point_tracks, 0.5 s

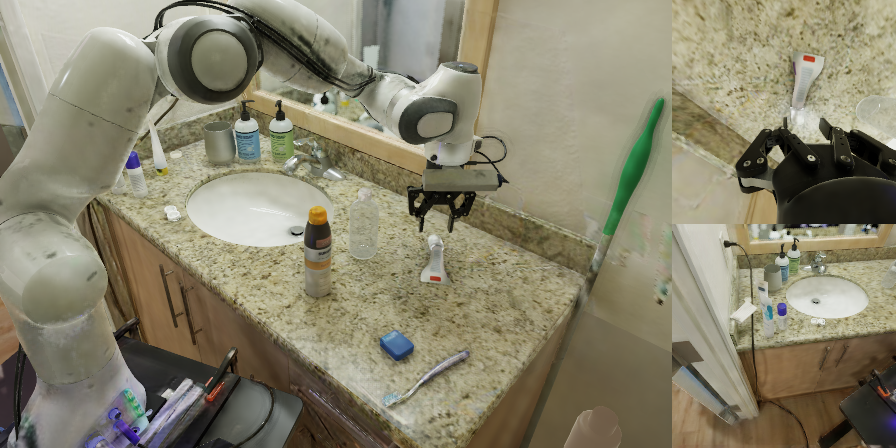R 216 8 1042, -1 83 55, -100 -1 -1, 60. Camera 650, 0 -83 -56
0: (443.0, 178.7, 0.975)
1: (453.8, 227.8, 1.042)
2: (417.0, 227.3, 1.041)

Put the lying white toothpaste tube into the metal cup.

0: (442.1, 192.7, 0.995)
1: (453.7, 239.8, 1.061)
2: (417.3, 239.6, 1.062)
